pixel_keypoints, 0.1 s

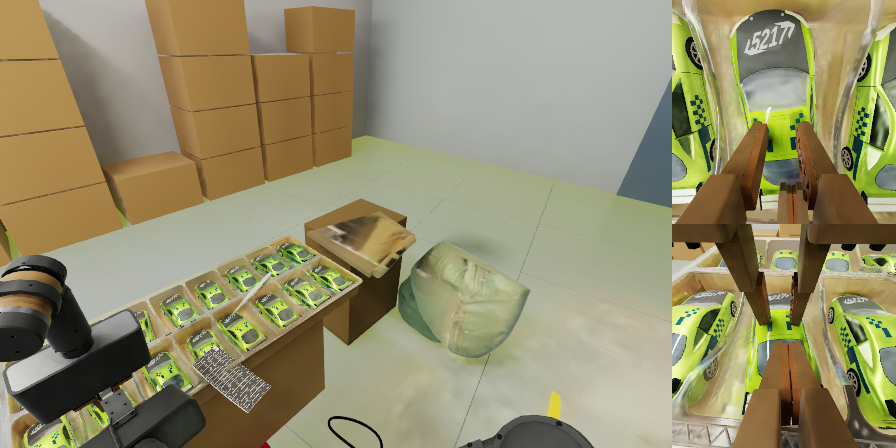R -327 293 490, -67 11 73, 66 -37 66, 0. L -361 280 510, -12 80 59, 68 -36 64, 15. Base. Camera 519, 0 -87 -49

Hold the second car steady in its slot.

R306831500 L248694492288744496260770490 B500500500
